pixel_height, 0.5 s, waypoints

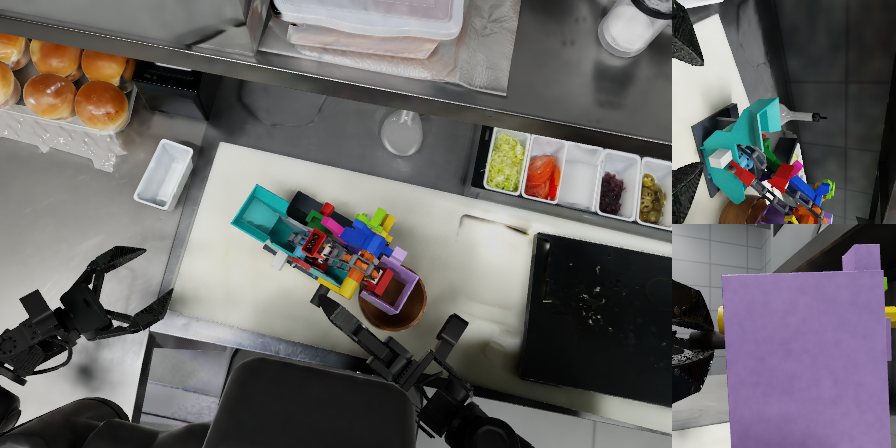R -22 896 90, -76 1 65, 1 100 -1, 18. L -294 930 153, 77 26 58, 61 -5 -79, 85. Camera 1110, 0 97 24, 100 0 0

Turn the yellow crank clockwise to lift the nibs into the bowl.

R323301248501500501488 L165267180500500500501
